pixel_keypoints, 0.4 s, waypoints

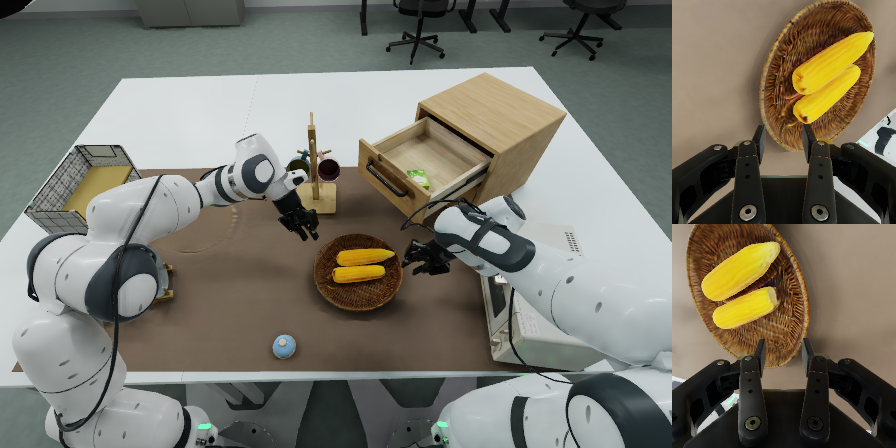R 216 127 958, -51 48 71, 81 55 21, 40. L -82 38 1022, 44 77 46, 79 -9 -60, 40. Camera 961, -2 -62 -79

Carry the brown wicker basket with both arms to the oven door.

R603539498564557498582575499 L454473504480517506468519501
